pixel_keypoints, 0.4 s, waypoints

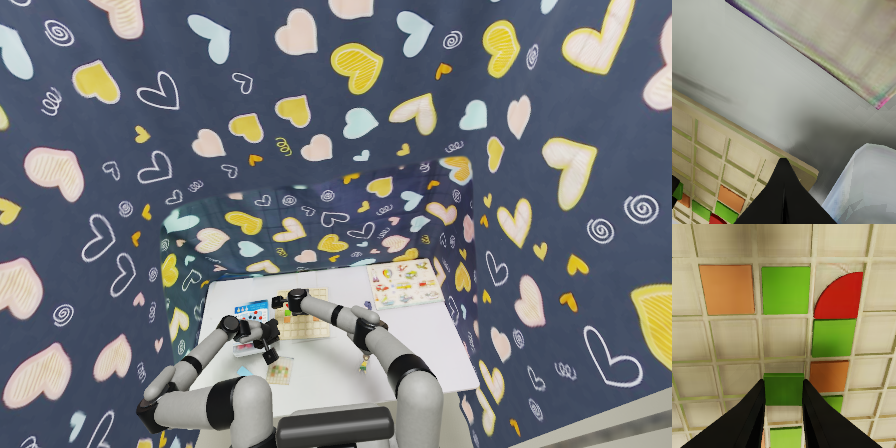R -136 347 1232, -3 61 79, -6 -79 61, 23. L -222 432 1164, 36 49 79, -85 53 6, 0. Camera 1164, -1 -68 -74

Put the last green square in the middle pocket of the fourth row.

R464610500465633503465623497 L424660501439674500445667500
